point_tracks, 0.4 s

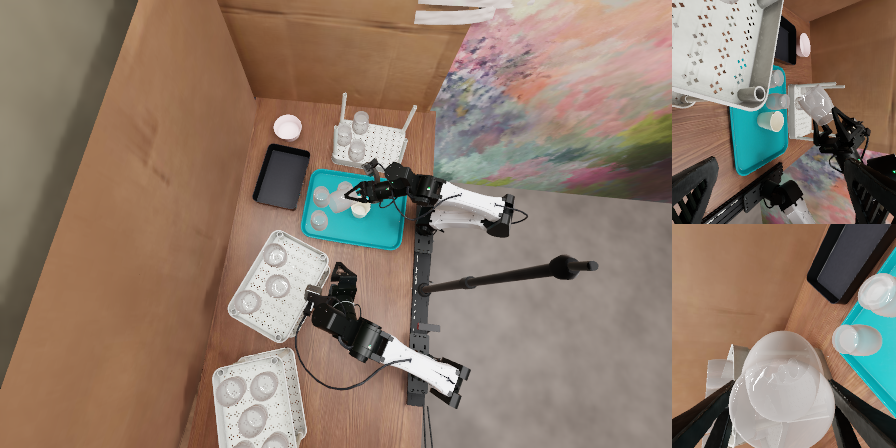R 51 -92 1088, -91 14 39, 39 -5 92, 60. L 2 151 943, -15 -63 76, 15 -77 -61, 90. Camera 1310, 0 -27 -96
0: (387.0, 189.6, 1.041)
1: (347.2, 195.7, 1.051)
2: (355.6, 196.4, 1.125)
10: (343.7, 312.0, 0.852)
11: (339.6, 263.3, 0.909)
12: (333.8, 289.5, 0.977)

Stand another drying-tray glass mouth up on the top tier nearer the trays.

0: (391.9, 203.2, 1.028)
1: (352.9, 209.4, 1.016)
2: (355.0, 211.0, 1.076)
10: (347.1, 307.8, 0.843)
11: (346.0, 257.3, 0.889)
12: (345.0, 281.5, 0.967)
